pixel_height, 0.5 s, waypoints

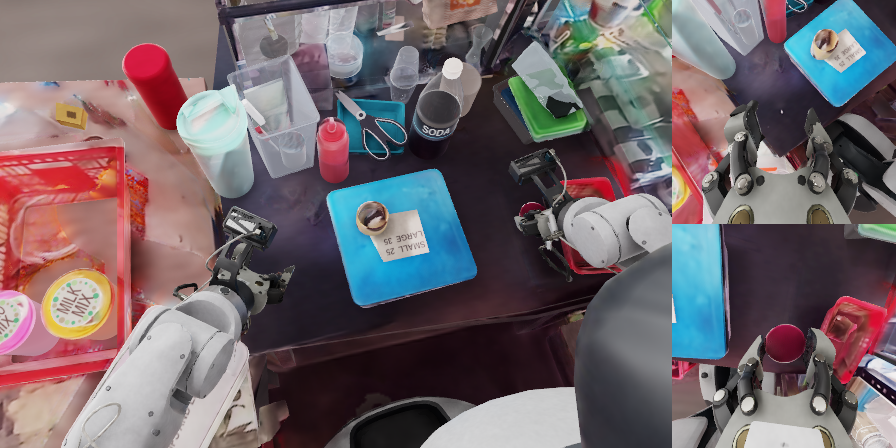R 365 821 334, -8 89 45, 93 -10 37, 55. L -106 748 220, 29 71 64, 91 0 -41, 59. Camera 954, 0 93 36, 100 0 0

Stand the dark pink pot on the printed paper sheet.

R435206125501461501484 L271263206500500500501
